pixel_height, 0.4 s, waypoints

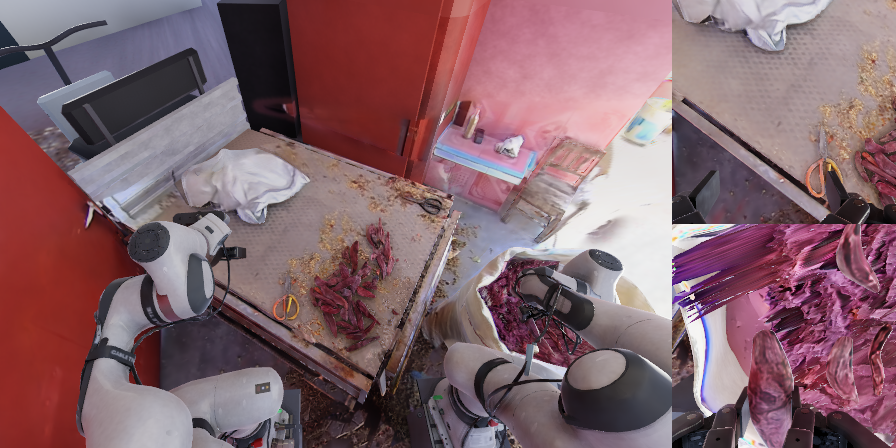R 608 919 352, 0 100 0, 99 0 13, 36. L -325 691 446, -4 87 49, 100 0 7, 89. Camera 1093, -1 78 63, 100 1 0

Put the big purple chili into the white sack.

R528331080500499500499
